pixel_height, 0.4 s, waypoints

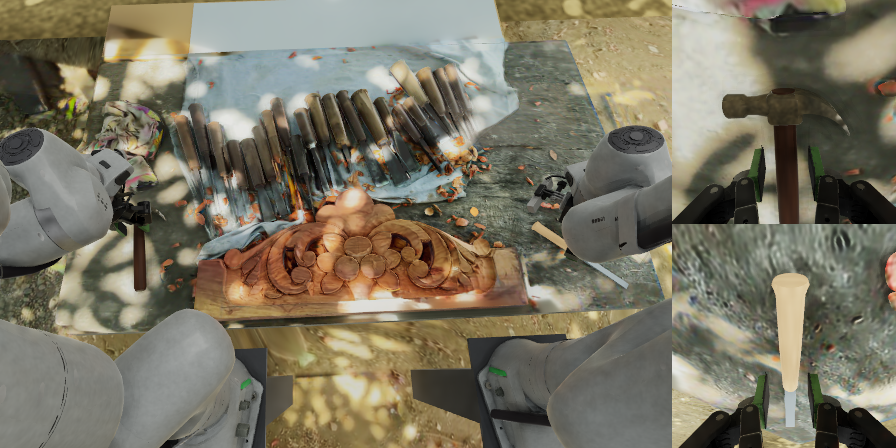R 521 835 250, 23 95 -20, 59 2 81, 38. L -441 825 293, -1 100 1, 98 1 18, 42. Camera 862, 0 94 34, 100 0 0

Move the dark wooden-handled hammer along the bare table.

R586237078502501500507 L138229019500499499499
